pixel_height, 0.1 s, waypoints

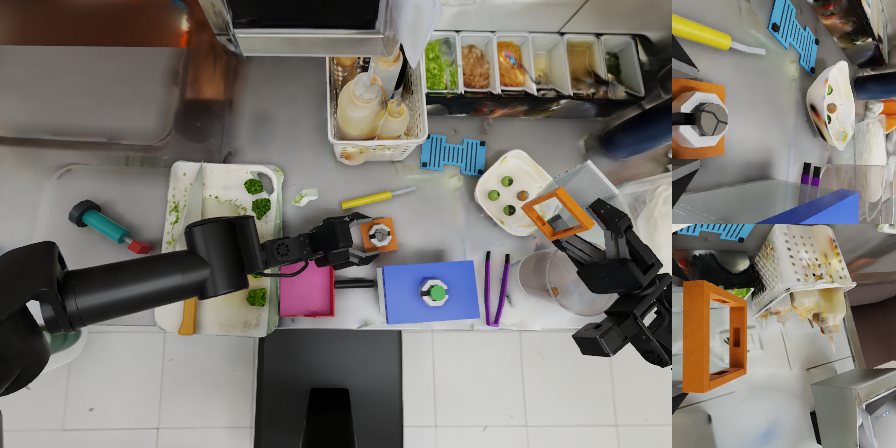R 369 491 82, -55 3 84, 18 -97 15, 64. L 76 669 66, 84 50 19, 22 0 -97, 61. Camera 707, 1 99 14, 100 -1 0

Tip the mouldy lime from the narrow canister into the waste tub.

R561214216489498510490 L369238037500500501501
